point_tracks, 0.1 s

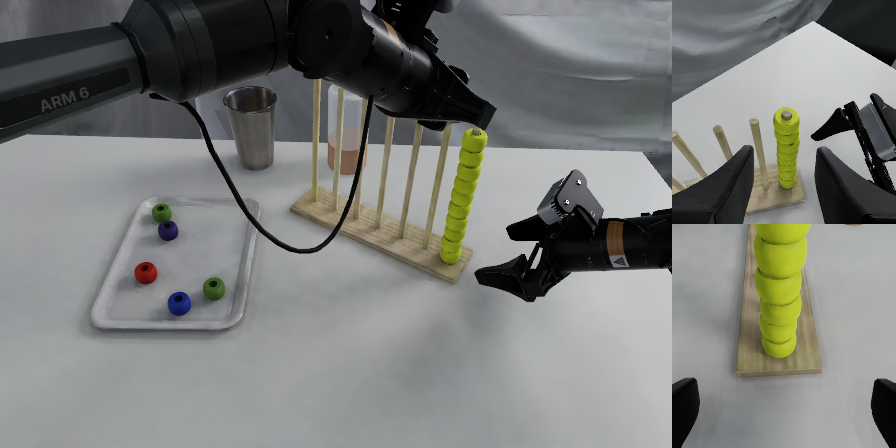R 219 37 650, -68 11 73, 58 -52 62, 99. L 104 -123 492, 59 5 81, 69 49 -53, 36. Camera 513, 2 -74 -67
0: (599.9, 245.3, 0.563)
1: (484.8, 278.9, 0.614)
2: (518.7, 228.5, 0.687)
10: (378.7, 63.4, 0.394)
11: (464.4, 111.2, 0.477)
12: (418.9, 90.9, 0.506)

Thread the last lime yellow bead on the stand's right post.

0: (602.0, 245.5, 0.560)
1: (485.7, 279.3, 0.609)
2: (519.8, 228.4, 0.684)
10: (378.8, 63.3, 0.394)
11: (465.1, 111.4, 0.476)
12: (418.4, 90.6, 0.507)
